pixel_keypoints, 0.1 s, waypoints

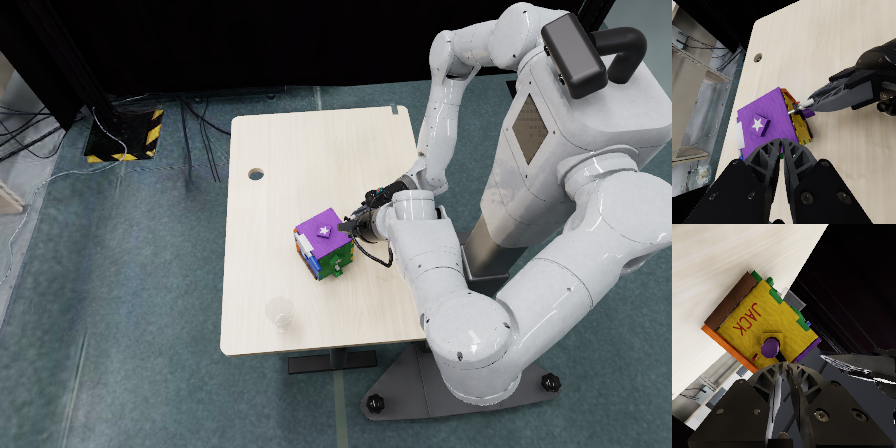R 47 -19 1111, -84 47 -27, 38 14 -91, 8. L 32 20 1030, -45 12 88, 89 2 45, 0. Camera 1071, 0 -50 -86

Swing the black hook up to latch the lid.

R555458500517489497519490504 L545513485522520487514520487
